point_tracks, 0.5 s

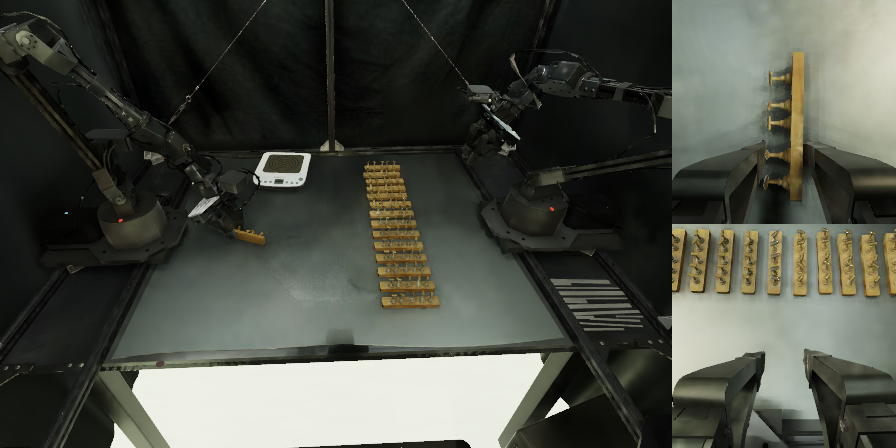R 319 -162 893, -57 65 49, -4 -62 78, 28. L -242 17 910, 48 77 42, -32 60 -74, 28. Camera 588, -1 -79 -62
0: (508.6, 116.8, 0.834)
1: (471.8, 161.4, 0.874)
2: (465.5, 151.9, 0.912)
10: (206.7, 191.2, 0.859)
11: (232.3, 236.8, 0.892)
12: (242.2, 225.0, 0.927)

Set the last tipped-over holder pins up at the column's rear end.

0: (508.7, 116.9, 0.834)
1: (471.8, 161.4, 0.874)
2: (465.5, 152.0, 0.911)
10: (204.2, 182.5, 0.845)
11: (233.3, 225.7, 0.888)
12: (237.6, 220.8, 0.902)
